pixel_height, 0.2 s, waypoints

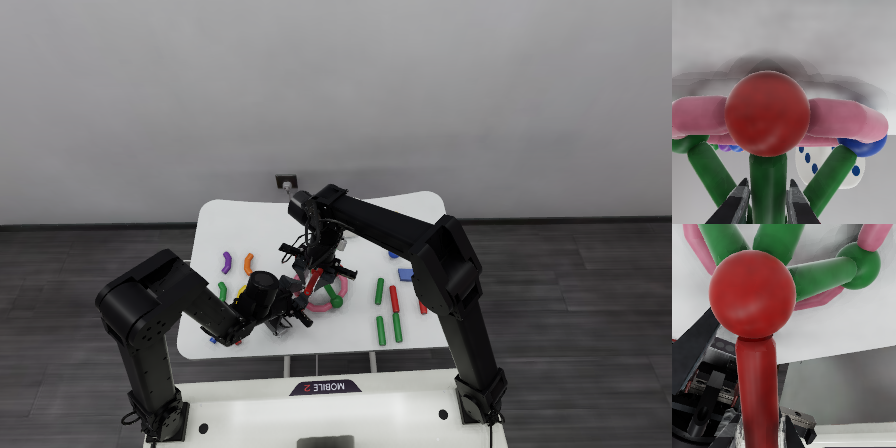R -61 788 349, -24 92 -30, 92 13 -36, 17. L -75 868 375, 58 60 55, -69 0 73, 17. Camera 925, 0 84 54, 100 1 0

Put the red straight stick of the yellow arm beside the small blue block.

R308286160497499503483 L306289055500499501483
